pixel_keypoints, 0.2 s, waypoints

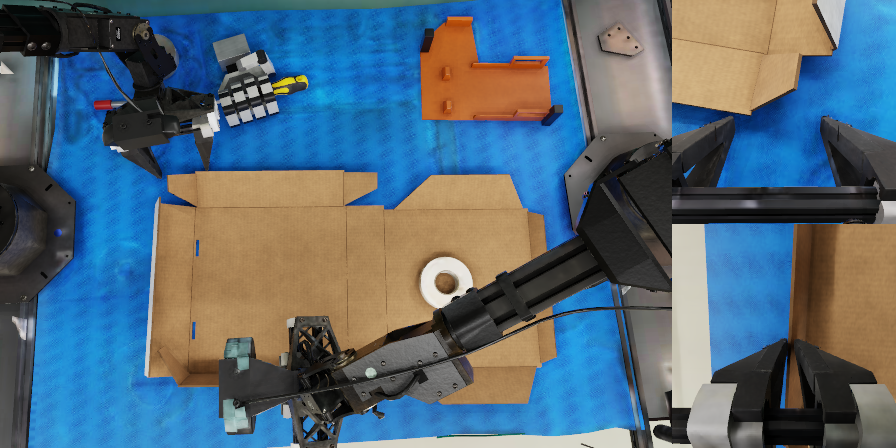R -59 208 681, -39 28 88, -6 -96 27, 4. L -232 -88 781, 10 71 70, -98 18 -4, 61. Camera 771, 0 -21 -98

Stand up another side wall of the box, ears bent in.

R491718523458731523458708521 L321305512320417510377403510
